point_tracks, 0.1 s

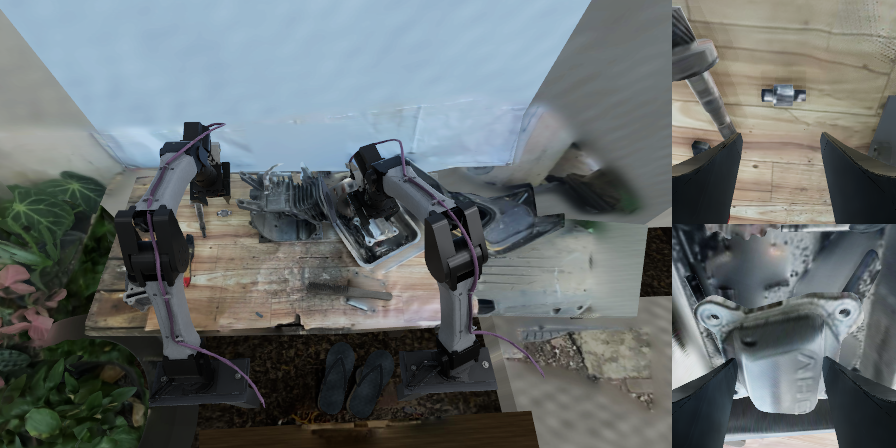R 111 -7 1007, -7 32 94, 90 -39 20, 63. L -342 -70 1012, -4 21 98, 99 -9 6, 58. Camera 925, 0 -51 -86
0: (383.3, 206.2, 0.893)
1: (362.1, 227.4, 0.998)
2: (387.4, 216.1, 1.015)
10: (203.3, 186.8, 0.895)
11: (230.7, 198.6, 1.014)
12: (203.0, 201.0, 1.009)

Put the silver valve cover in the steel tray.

0: (383.1, 207.7, 0.909)
1: (366.6, 227.6, 1.015)
2: (382.3, 220.6, 1.026)
10: (203.3, 186.8, 0.895)
11: (230.8, 198.6, 1.014)
12: (202.9, 200.9, 1.009)
